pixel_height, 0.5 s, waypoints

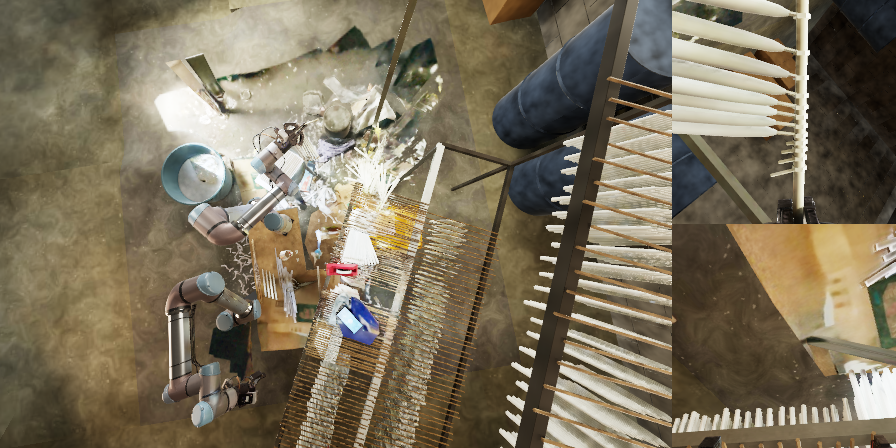R -382 1086 -739, 44 87 -23, 43 2 90, 88. L -159 956 554, 70 5 71, -53 -64 56, 8. Camera 1510, 0 100 7, 100 0 0

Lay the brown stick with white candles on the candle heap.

L335156646497538505492
